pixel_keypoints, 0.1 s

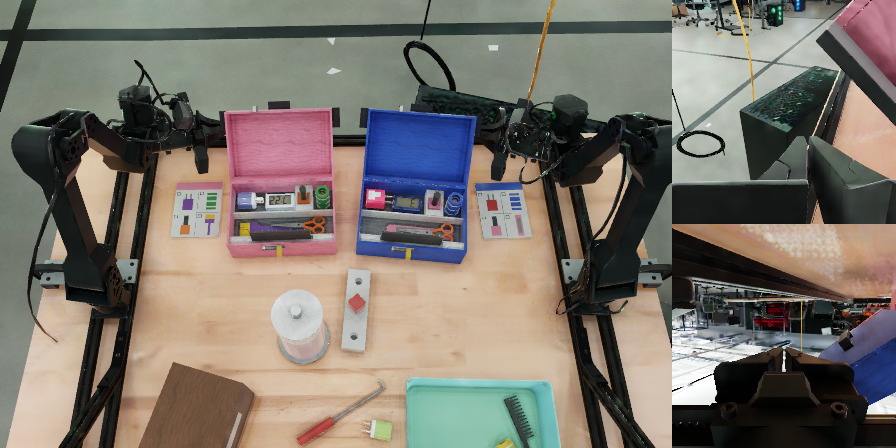R 291 -193 1137, -87 -28 41, -43 82 -37, 0. L -231 -206 1152, 90 -23 36, 37 84 -40, 0. Camera 1033, -1 -42 -91

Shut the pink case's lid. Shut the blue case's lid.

R700372476642350479639361479 L330359475390352477388341477
